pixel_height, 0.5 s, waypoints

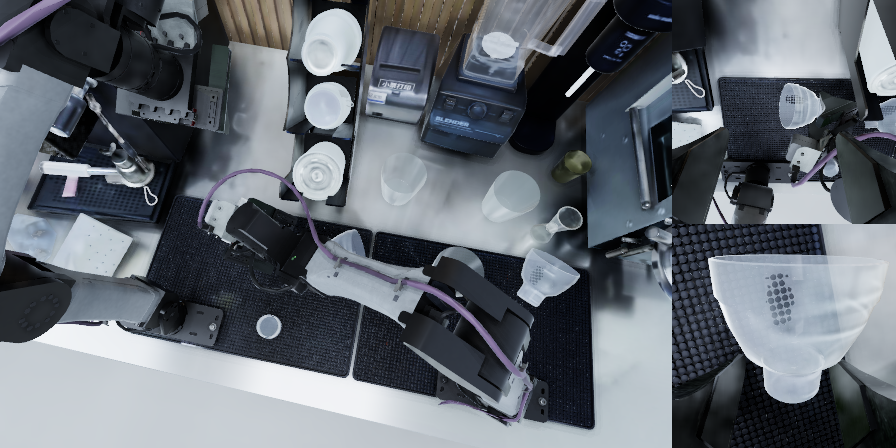R -147 705 212, -54 71 45, 41 -25 88, 68. L -204 440 309, 10 89 44, 98 -1 -21, 87. Camera 740, 0 95 32, 100 0 0

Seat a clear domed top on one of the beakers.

R265235035499500501501 L194118300
